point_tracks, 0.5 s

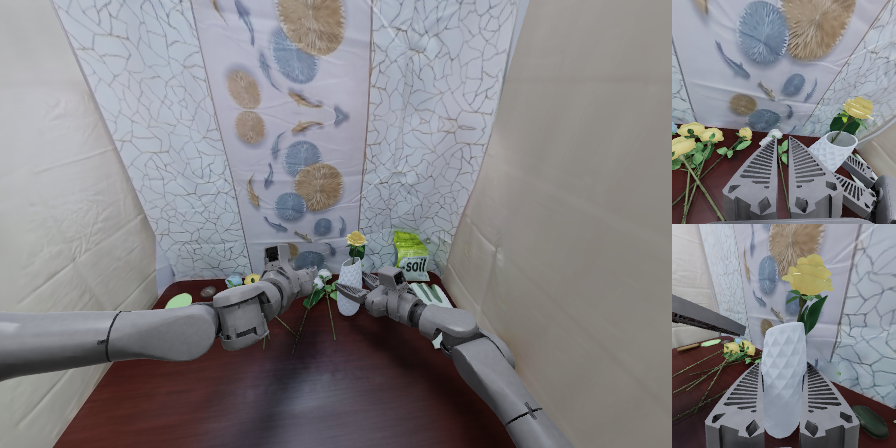R 38 172 757, -62 -15 77, 76 -33 56, 74. L -74 136 713, 22 -1 97, 95 -24 -22, 17. Base. Camera 647, -1 -87 -50
0: (377.9, 294.3, 0.665)
1: (336.8, 287.3, 0.730)
2: (359.3, 273.3, 0.783)
10: (294.2, 280.7, 0.596)
11: (316.3, 269.7, 0.709)
12: (304.5, 272.2, 0.717)
base: (0.000, 0.000, 0.000)

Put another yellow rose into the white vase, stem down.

0: (377.9, 294.4, 0.664)
1: (337.3, 286.9, 0.732)
2: (358.7, 273.7, 0.781)
10: (277.9, 275.7, 0.615)
11: (297.9, 274.3, 0.730)
12: (284.9, 280.3, 0.730)
base: (0.000, 0.000, -0.001)
